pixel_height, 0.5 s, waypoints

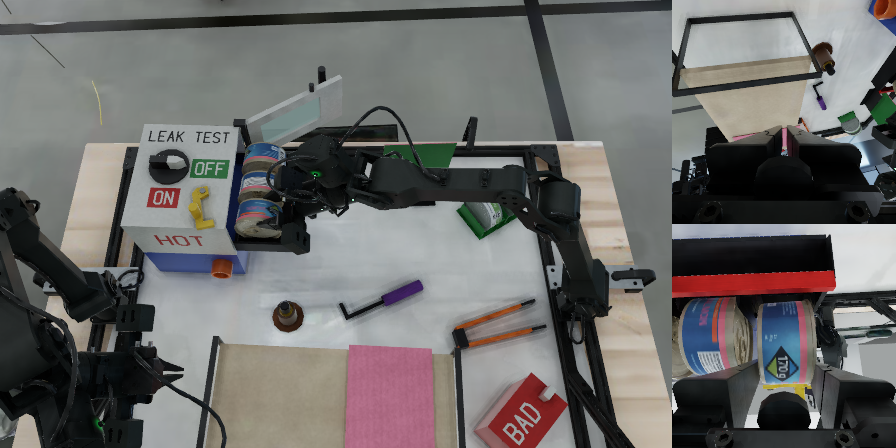R -131 829 423, -86 51 0, -3 -4 -100, 42. L -235 763 132, 57 81 16, 2 -21 98, 0. Camera 1034, -1 90 43, 100 1 0

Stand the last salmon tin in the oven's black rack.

R265215193500500500458 L175373272500500500500
